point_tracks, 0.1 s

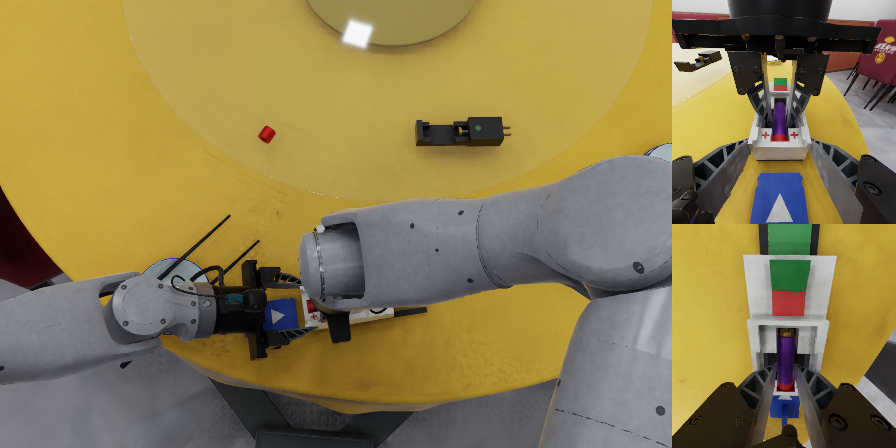R -14 119 908, -11 33 94, 16 94 -31, 17. L -44 127 916, 86 3 50, 16 94 -31, 62. Camera 940, 0 -31 -95
0: (334.9, 284.4, 0.796)
1: (324.6, 291.1, 0.914)
2: (328.4, 315.6, 0.902)
10: (231.0, 312.0, 0.855)
11: (310.5, 335.1, 0.903)
12: (302.9, 281.9, 0.929)

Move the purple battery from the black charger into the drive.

0: (335.3, 285.8, 0.798)
1: (325.9, 297.1, 0.915)
2: (328.3, 311.9, 0.908)
10: (230.9, 311.9, 0.855)
11: (309.9, 331.0, 0.905)
12: (303.4, 285.7, 0.927)
